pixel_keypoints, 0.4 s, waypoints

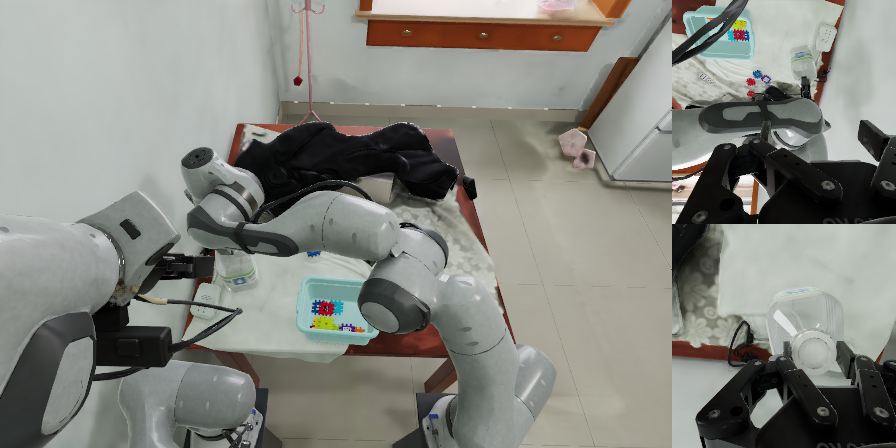R -296 56 1051, -3 57 82, 7 82 -57, 49. L -240 59 555, 0 8 100, -100 -3 0, 87. Camera 1118, 2 -57 -82

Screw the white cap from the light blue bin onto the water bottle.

R386493500396511504394550495 L295564500303558500375561500
